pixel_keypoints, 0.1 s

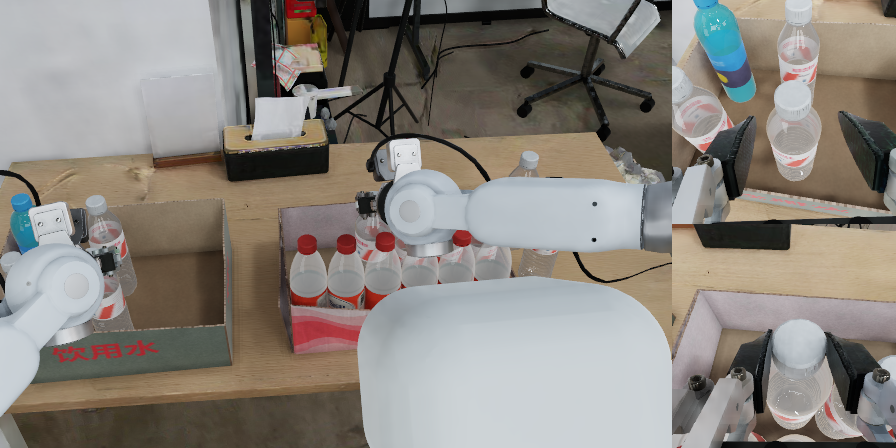R 62 -40 1144, -15 -7 99, 98 -13 14, 32. L -368 53 1028, -23 -5 97, 95 -20 22, 52. Camera 986, 0 -74 -67

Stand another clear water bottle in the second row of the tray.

R556472502533469503545466500 L244566508280545508228561507
